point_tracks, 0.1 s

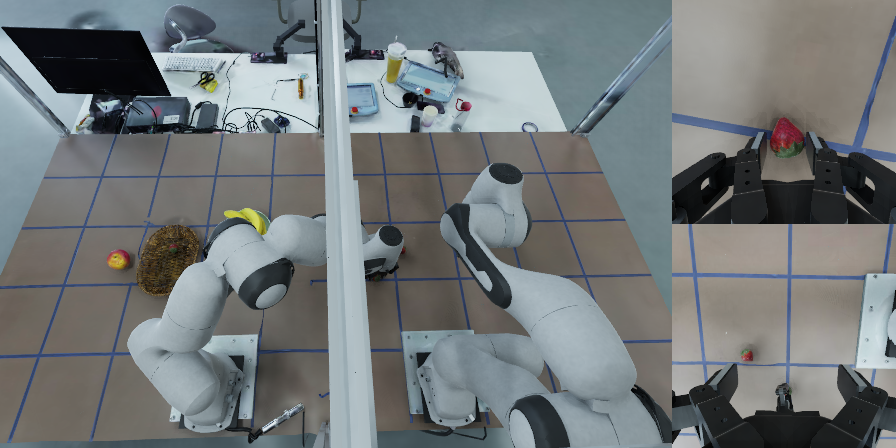R 355 49 1028, -1 48 88, 4 88 -48, 85. L 148 189 1274, -2 48 88, 98 -18 12, 36. Camera 1244, 2 -47 -88
0: (471.3, 220.6, 0.923)
1: (453.3, 225.0, 1.054)
2: (460.6, 257.1, 1.003)
10: (381.1, 263.5, 1.169)
11: (384.1, 274.5, 1.277)
12: (369.3, 277.5, 1.271)

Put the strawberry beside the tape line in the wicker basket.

10: (382.2, 263.4, 1.178)
11: (385.0, 274.1, 1.287)
12: (370.3, 277.2, 1.280)
